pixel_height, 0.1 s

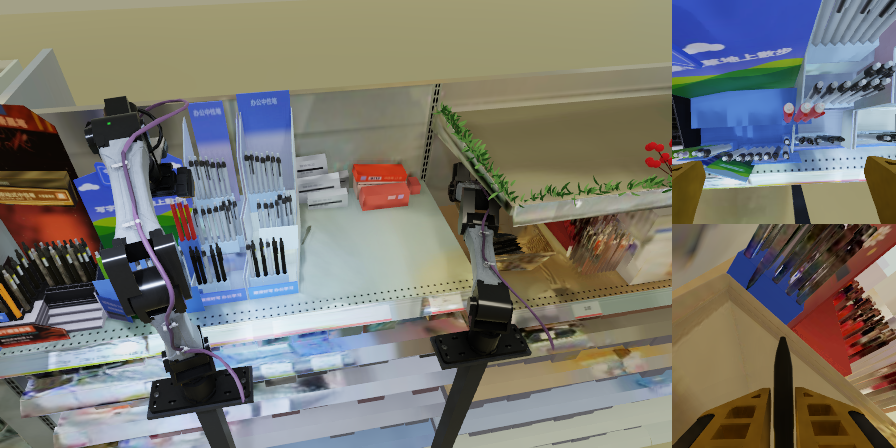R 562 914 1169, 95 28 14, 29 -65 -70, 10. L -367 555 732, -7 87 49, 99 0 15, 93. Camera 1004, 0 66 76, 100 0 0

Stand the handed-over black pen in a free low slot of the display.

R501197105503502496495 L160195449
